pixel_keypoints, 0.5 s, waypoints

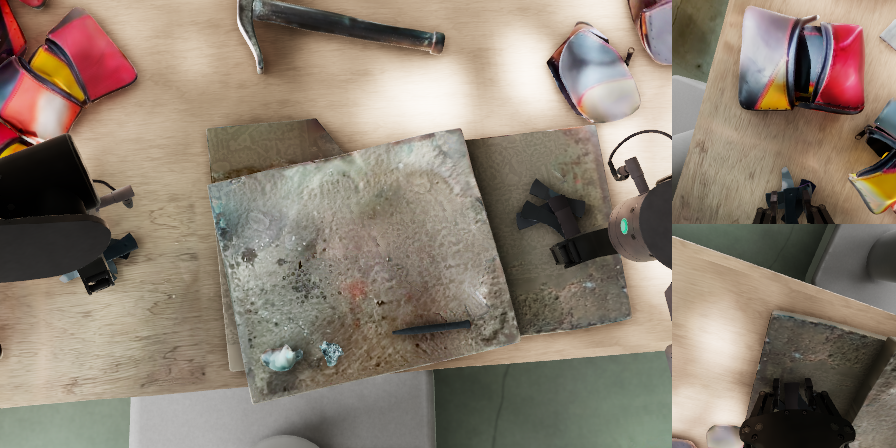R 252 21 854, -9 11 99, -92 37 -13, 31. L -245 34 836, -14 22 97, -42 -90 15, 31. Camera 857, 6 -19 -98

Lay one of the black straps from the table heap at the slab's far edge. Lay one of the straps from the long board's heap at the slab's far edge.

R793512502753523500731537504 L239512505255533502264567507
